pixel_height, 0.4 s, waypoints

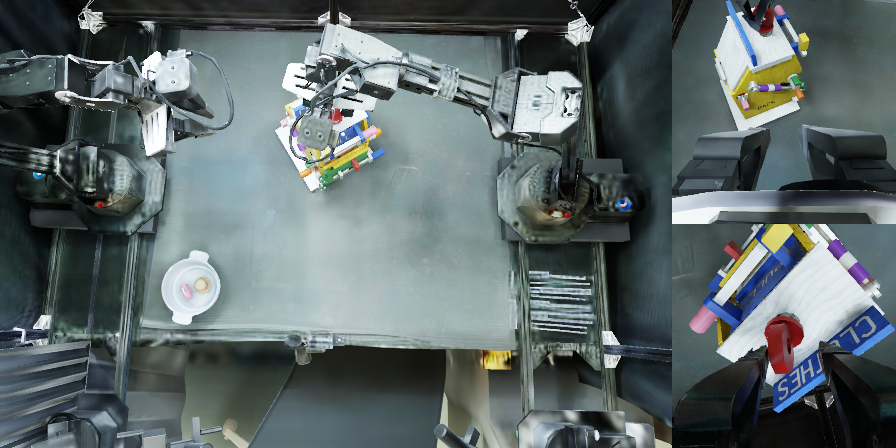R -1 808 368, 0 100 1, -96 0 26, 33. L -202 738 311, 65 76 6, 11 -1 -99, 22. Camera 1064, 1 98 19, 100 -1 0

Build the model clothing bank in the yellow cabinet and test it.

R333109257500469501481 L209123327500500500499
